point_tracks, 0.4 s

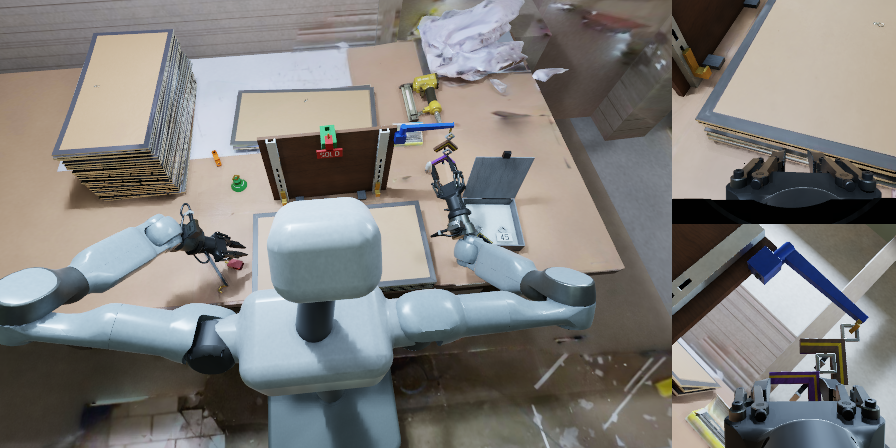R 341 -201 1250, -24 -94 24, 70 -34 -63, 55. L -296 87 1239, 59 19 78, 34 82 -45, 27. Camera 1215, -1 -47 -88
0: (452.6, 196.0, 1.221)
1: (431.0, 167.0, 1.274)
2: (451.2, 156.7, 1.227)
10: (212.6, 245.8, 1.145)
11: (245.7, 257.3, 1.229)
12: (242.3, 244.8, 1.250)

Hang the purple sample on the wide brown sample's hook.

0: (451.4, 194.3, 1.227)
1: (434.9, 162.9, 1.267)
2: (444.4, 158.0, 1.245)
10: (212.6, 245.7, 1.145)
11: (245.7, 257.3, 1.229)
12: (242.3, 244.8, 1.250)
